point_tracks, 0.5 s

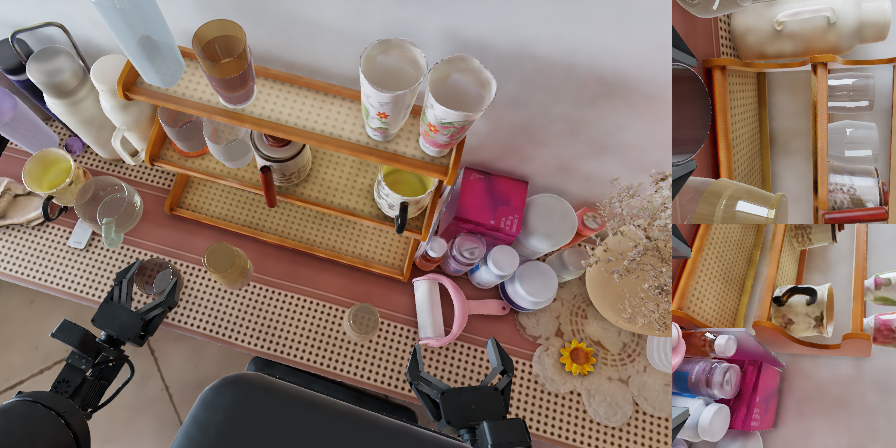R 166 164 619, -7 -82 56, 100 -7 2, 99. L -315 89 761, 41 -81 42, 91 40 -13, 68. Camera 814, 0 -32 -95
0: (472.5, 428.9, 0.552)
1: (410.3, 341.3, 0.618)
2: (492.5, 334.6, 0.621)
10: (115.5, 336.5, 0.711)
11: (179.5, 284.5, 0.756)
12: (137.0, 264.1, 0.767)

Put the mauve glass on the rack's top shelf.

0: (523.4, 454.9, 0.538)
1: (470.2, 352.9, 0.609)
2: (560.1, 366.8, 0.602)
10: (115.7, 336.4, 0.711)
11: (175.3, 282.3, 0.757)
12: (141.2, 266.0, 0.766)
